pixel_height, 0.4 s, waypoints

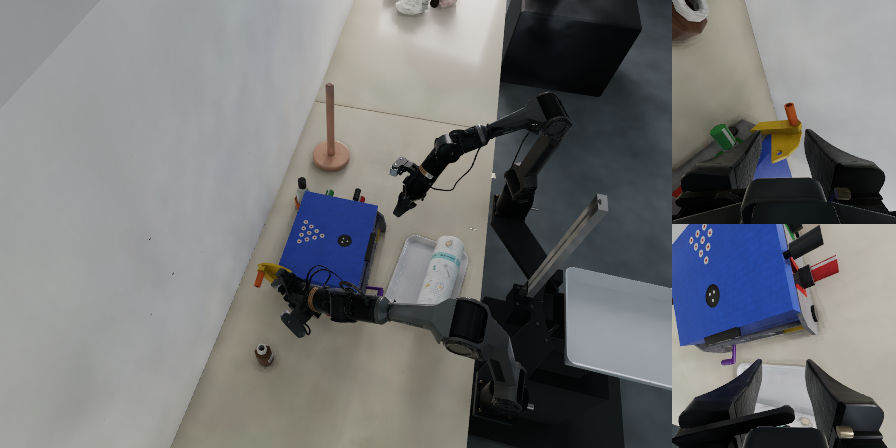R 185 1078 745, -45 86 -25, 42 45 79, 44. L -133 1050 480, -67 60 44, -51 -80 32, 45. Camera 1234, 0 84 54, 100 0 0

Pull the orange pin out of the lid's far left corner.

R390197158481536501501 L268283166520492493499
